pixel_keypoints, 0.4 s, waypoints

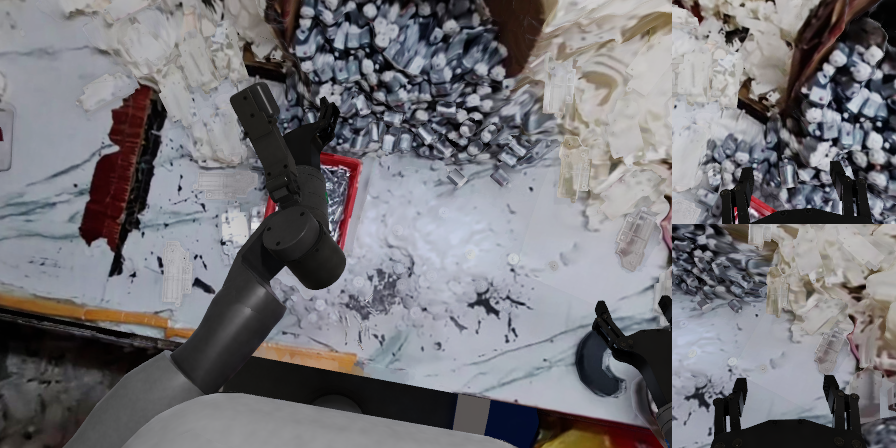R 367 103 809, -6 -70 72, 100 -7 1, 72. L -50 -144 887, -6 -68 73, 89 -37 -28, 72. Camera 977, 0 -19 -98

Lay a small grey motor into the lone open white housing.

L484439497509338502450381500
